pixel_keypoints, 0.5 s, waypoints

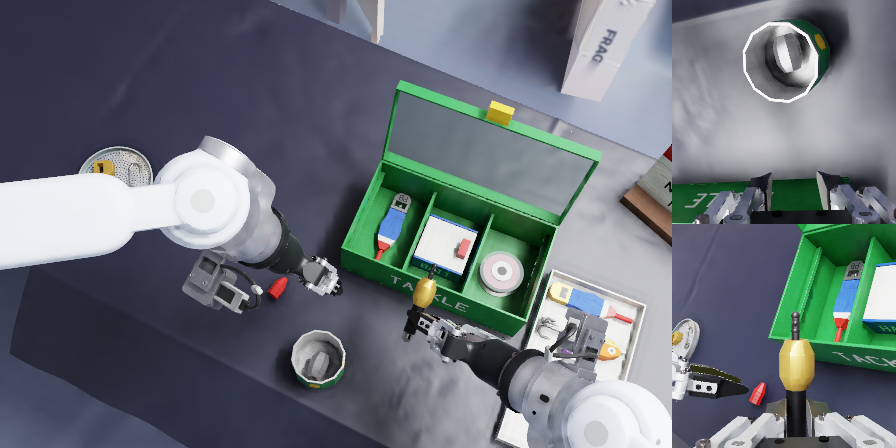R 101 114 898, -54 -27 80, 77 24 60, 15. L -10 80 947, 41 35 84, -76 -38 52, 35. Camera 1026, 0 -38 -92

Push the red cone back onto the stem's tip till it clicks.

R647696500575634505586639495 L431539569424568561452597581
